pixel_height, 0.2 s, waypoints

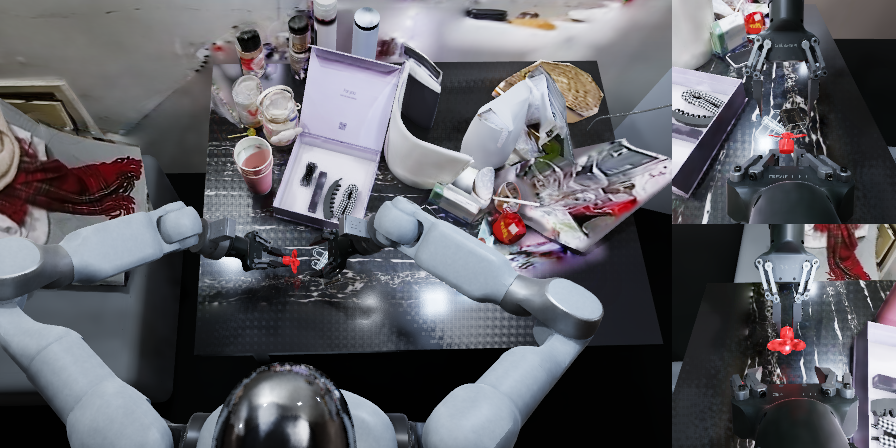R -36 1287 417, -62 79 0, -1 0 100, 73. L -98 1294 416, 71 70 -1, -1 0 -100, 19. Camera 1371, 2 93 37, 100 -2 0

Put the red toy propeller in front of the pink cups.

R318260086500500500501 L270261072500499501481
